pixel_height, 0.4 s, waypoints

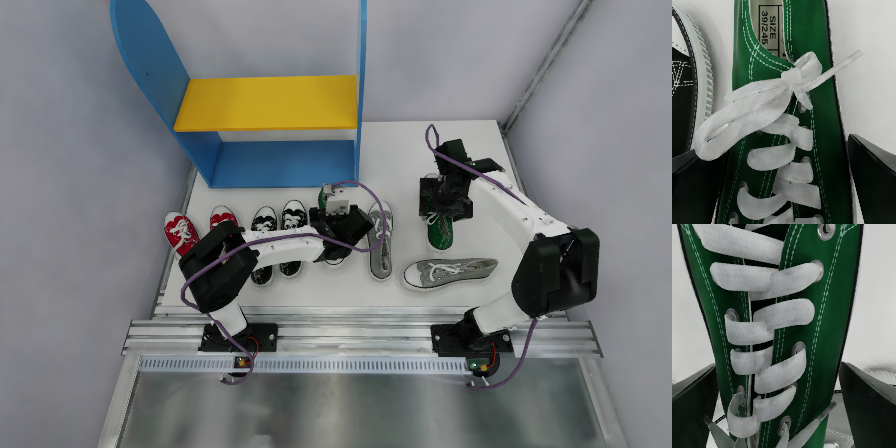R 269 751 420, 6 94 33, 100 -3 -9, 77. L -33 795 417, -14 56 82, 99 7 12, 79. Camera 859, -2 88 47, 100 3 0

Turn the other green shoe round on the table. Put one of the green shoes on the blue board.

R450210143503411505459 L326200090508515495459
